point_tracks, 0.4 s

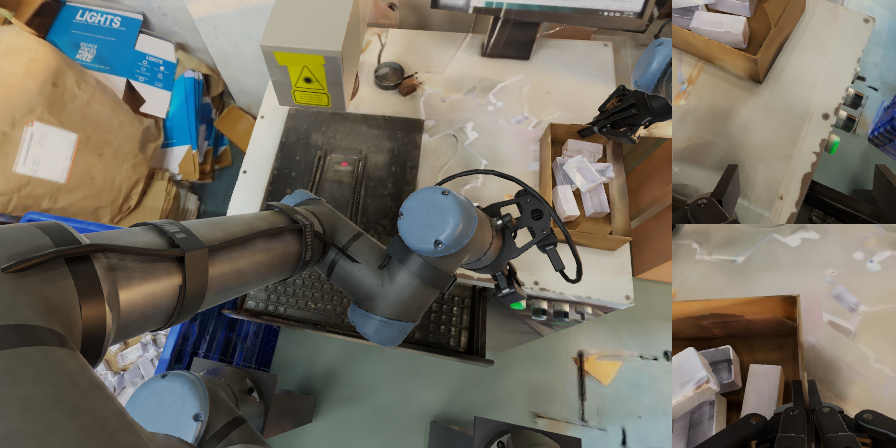R 504 -188 812, -58 25 77, 17 -89 42, 4. L 283 59 667, 59 21 78, 24 88 -41, 87. Camera 755, -9 -40 -91
0: (656.8, 102.2, 0.719)
1: (586.1, 135.6, 0.807)
2: (585.0, 126.3, 0.817)
10: (484.6, 247.9, 0.573)
11: (520.2, 290.1, 0.645)
12: (493.5, 230.8, 0.689)

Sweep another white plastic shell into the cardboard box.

0: (675.5, 88.5, 0.686)
1: (600.4, 131.5, 0.767)
2: (597.5, 109.1, 0.790)
10: (484.7, 248.0, 0.573)
11: (520.2, 290.0, 0.645)
12: (493.7, 230.8, 0.689)
